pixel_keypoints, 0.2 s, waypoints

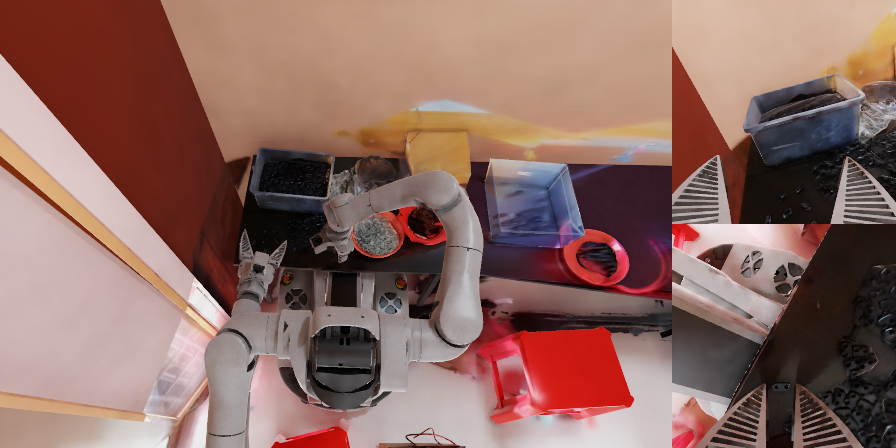R 10 114 1464, 0 46 89, -43 -80 41, 25. L -225 47 1306, 4 -65 76, 95 27 18, 119. Camera 1383, 0 -46 -89

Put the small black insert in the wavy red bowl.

R503529507507559505500540508 L422563500450530499409514501
